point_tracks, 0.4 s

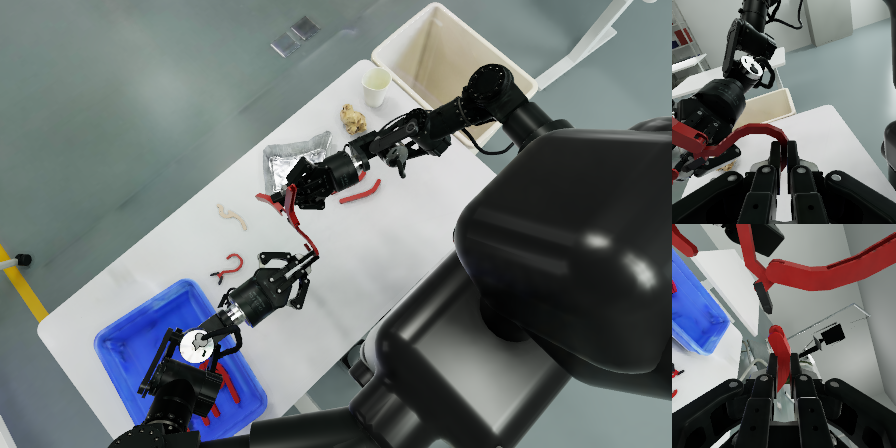R -115 -48 843, -89 43 -11, -23 -66 -72, 13. L -48 64 802, 74 -55 38, 57 82 7, 8. Camera 1121, 0 -26 -96
0: (332.3, 175.1, 0.857)
1: (281.5, 205.9, 0.855)
2: (276.1, 194.3, 0.831)
10: (259.9, 296.0, 0.756)
11: (315.2, 263.4, 0.803)
12: (306.9, 251.5, 0.801)

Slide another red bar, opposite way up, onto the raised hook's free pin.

0: (333.0, 179.2, 0.857)
1: (280.6, 207.0, 0.846)
2: (277.6, 199.8, 0.833)
10: (259.9, 296.0, 0.756)
11: (314.1, 261.7, 0.802)
12: (308.1, 253.2, 0.801)
